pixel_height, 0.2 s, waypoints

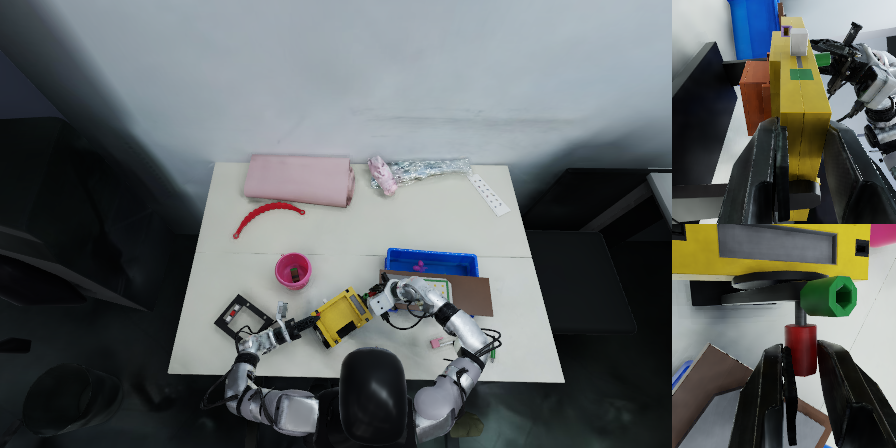R 103 1027 306, -56 81 18, -50 -50 71, 17. L -69 1045 233, 90 2 43, 9 -99 -13, 21. Camera 1146, -1 88 47, 100 1 0

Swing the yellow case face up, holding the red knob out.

R373293120500500500483 L316319096486501491489
